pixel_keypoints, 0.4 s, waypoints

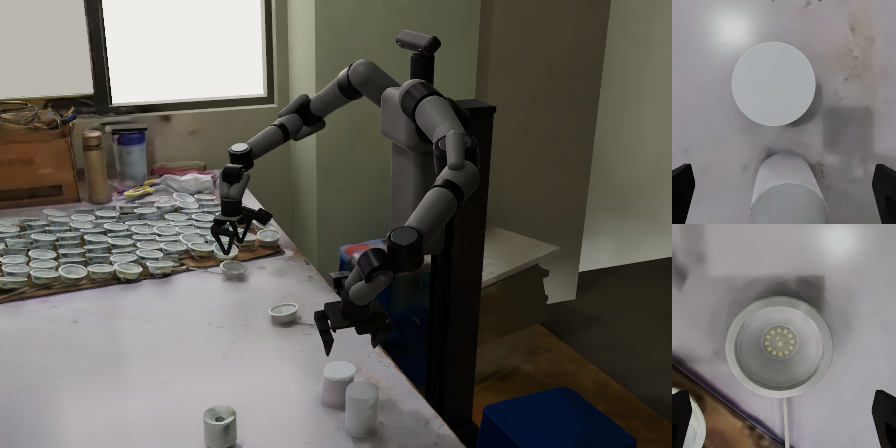R -277 57 2051, 0 94 33, -28 32 -90, 90. L 28 229 1430, -8 79 60, 95 -11 28, 89. Camera 849, 0 -94 -34

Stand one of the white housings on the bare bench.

R396502512405553509390574514 L521612500541675499488688501
